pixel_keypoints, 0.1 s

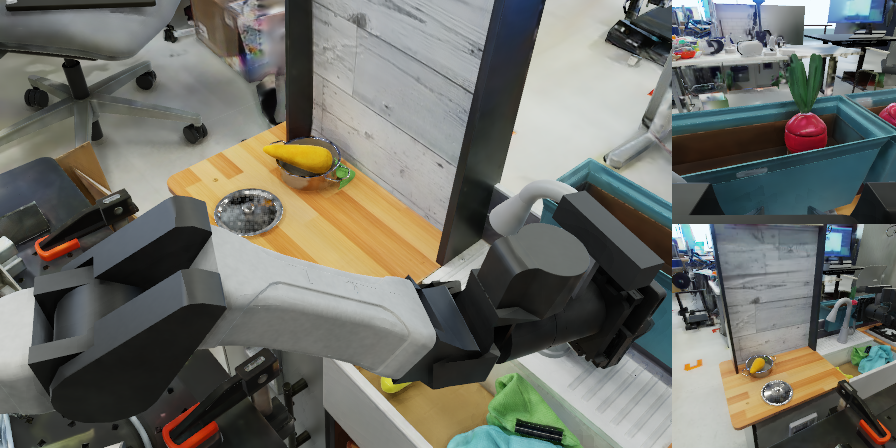R 296 91 627, 90 -17 40, 41 64 -65, 38. Camera 626, 0 -71 -71

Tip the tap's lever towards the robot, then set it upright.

R688693528753623535794690534
